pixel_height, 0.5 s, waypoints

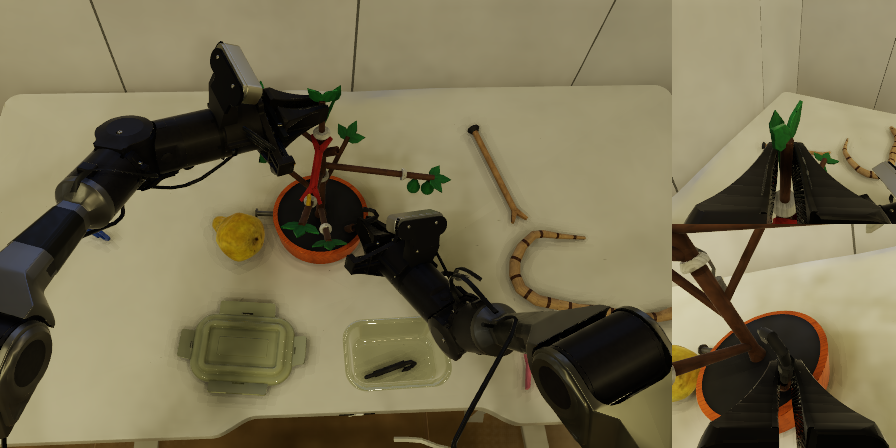R 66 778 447, -48 33 81, 86 34 38, 7. L -8 572 488, 88 17 43, 44 -2 -90, 9. Camera 855, 2 86 50, 100 -3 0

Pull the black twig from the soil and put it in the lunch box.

R371225088502499499494 L315110283500500500493
